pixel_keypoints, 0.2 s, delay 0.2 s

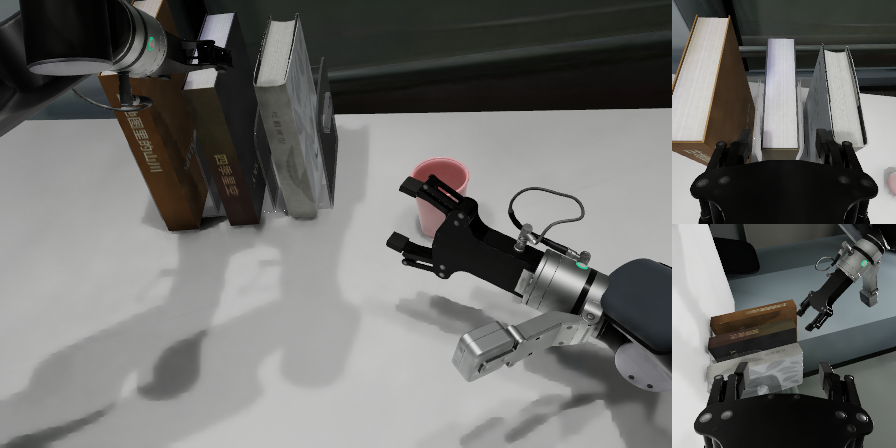R 70 -8 732, -86 -42 29, 12 -73 -68, 67. L -154 -168 778, 16 -7 98, 98 -8 -16, 56. Camera 675, -15 -68 -71

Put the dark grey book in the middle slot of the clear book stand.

R681566500562532498578441502 L179354424305367419231358440
